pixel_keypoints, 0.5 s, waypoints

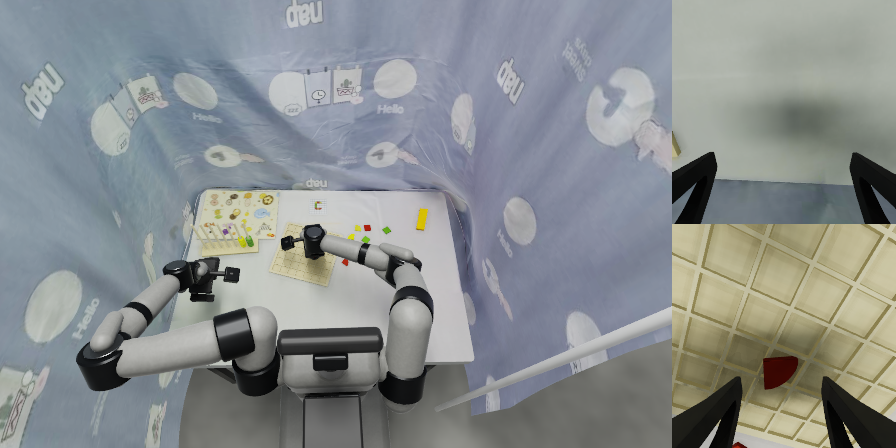R -81 99 1352, -2 50 87, -16 -86 49, 53. L -390 196 1171, 2 49 87, 1 87 -49, 89. Camera 1250, 0 -51 -86

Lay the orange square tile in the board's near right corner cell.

R510505515511539517507520510 L364571500374616502379571498
